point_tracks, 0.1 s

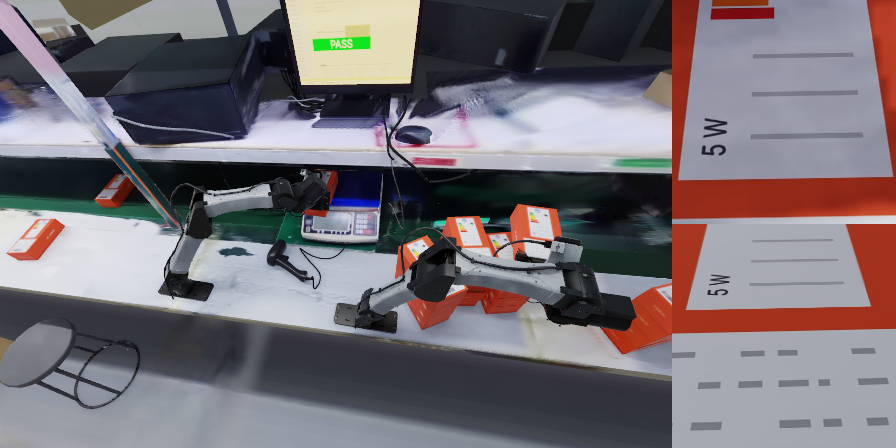R 502 80 707, 32 -50 81, 95 18 -27, 87. L -71 -103 1063, 26 -22 94, 96 15 -23, 87. Camera 905, -10 -63 -77
0: (553.2, 289.3, 0.610)
1: (514.8, 251.9, 0.721)
2: (564.0, 260.8, 0.692)
10: (305.4, 201.1, 0.950)
11: (330.7, 198.3, 1.051)
12: (303.4, 194.6, 1.075)

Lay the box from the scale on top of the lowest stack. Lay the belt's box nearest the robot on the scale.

0: (553.2, 289.2, 0.610)
1: (523.9, 253.6, 0.716)
2: (554.2, 259.1, 0.698)
10: (304.9, 200.5, 0.947)
11: (324.9, 196.4, 1.052)
12: (308.3, 194.4, 1.067)
